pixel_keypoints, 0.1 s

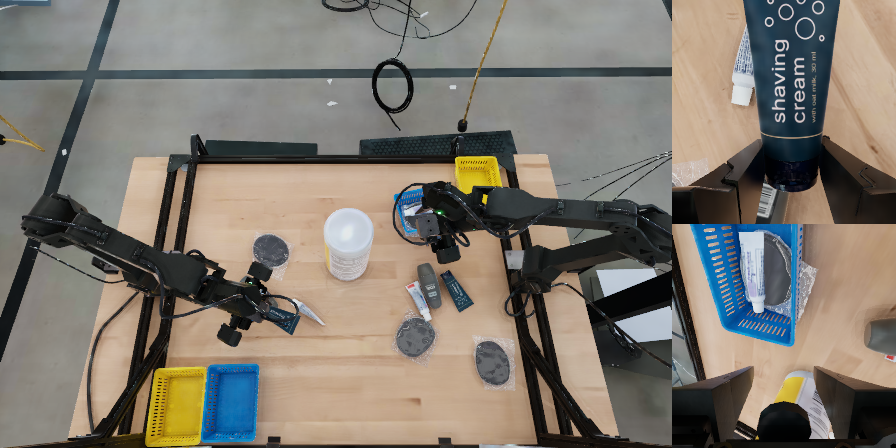R 206 3 969, -41 10 90, 20 98 -2, 56. L -164 198 933, 46 38 80, -41 89 -19, 28. Camera 1011, 0 -41 -91

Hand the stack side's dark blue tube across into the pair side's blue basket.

R622534480573505457576558463 L395615501439637483442625476
